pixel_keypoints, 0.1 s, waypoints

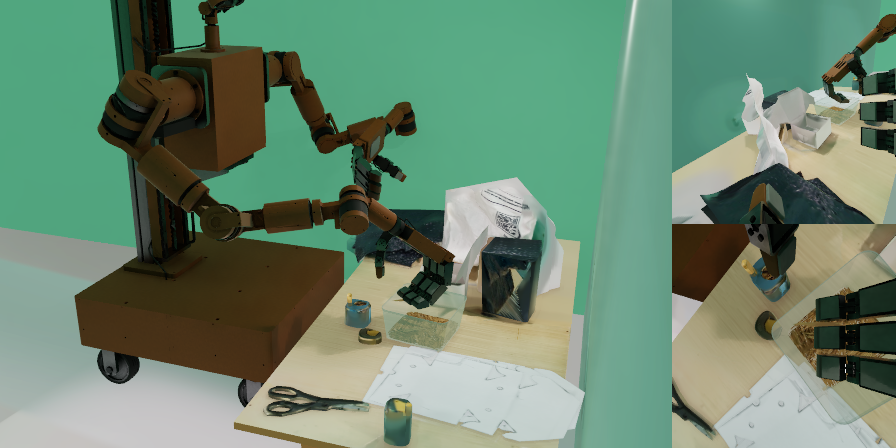R 144 151 1854, -67 73 12, -66 -67 34, 54, tips -132 -48 136, -154 -111 132, -130 -138 127, -108 -165 117. L 200 -159 2325, 89 44 -15, -18 1 -98, 121, tips -131 38 143, -217 178 106, -192 209 104, -162 233 93. Camera 915, 0 -94 -34

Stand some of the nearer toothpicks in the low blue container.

R581530497559593501542566501t500500500i501501499m501501499r500500500 L528405500t500500500i501499501m502499502r502499502
